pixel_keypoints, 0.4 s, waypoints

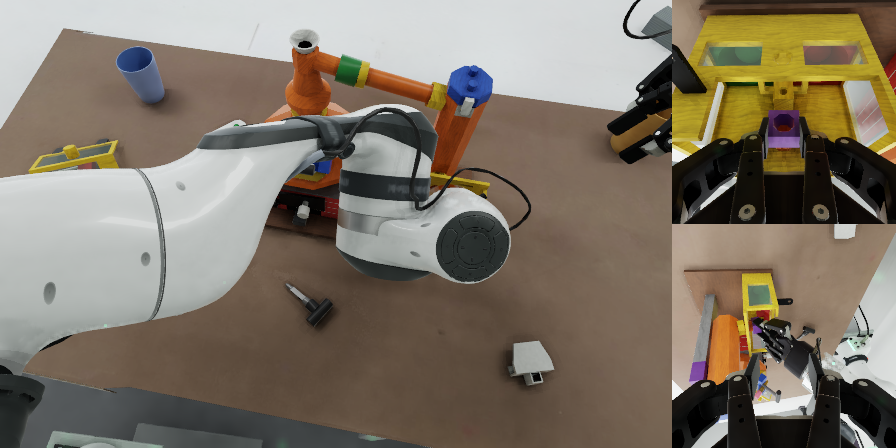R 348 -101 517, -53 46 71, -12 79 -61, 48. L 169 -39 736, 12 -18 98, -98 -19 8, 30. Camera 763, 1 -46 -89

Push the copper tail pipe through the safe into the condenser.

R884267502778346504795406499 L606481500579461501616471499
